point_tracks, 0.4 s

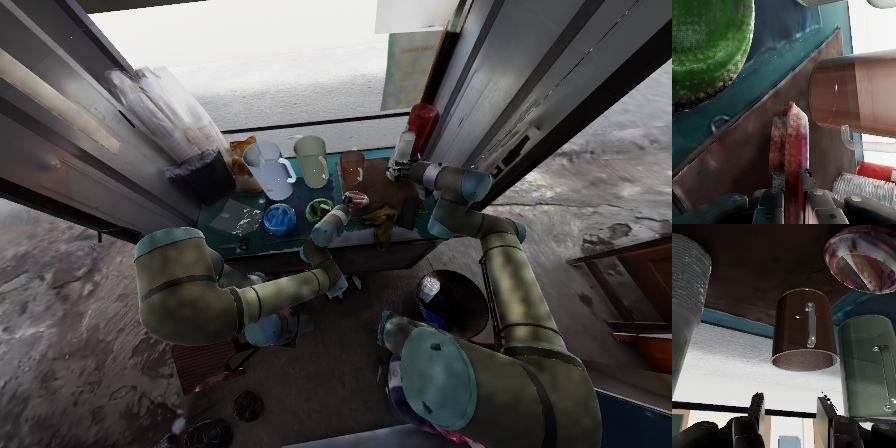R 220 -221 722, -45 -41 79, -83 51 -21, 40. L 66 -93 859, 35 -43 83, 17 -84 -51, 12. Camera 1654, -5 -44 -89
0: (418.3, 172.4, 0.627)
1: (399.3, 162.8, 0.728)
2: (387.3, 169.9, 0.715)
10: (341.9, 213.8, 0.759)
11: (351.2, 200.4, 0.851)
12: (349.8, 206.6, 0.867)

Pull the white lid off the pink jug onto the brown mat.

0: (418.3, 172.4, 0.627)
1: (399.3, 162.8, 0.728)
2: (387.2, 169.9, 0.715)
10: (342.2, 218.8, 0.797)
11: (350.8, 206.7, 0.892)
12: (349.9, 210.4, 0.902)
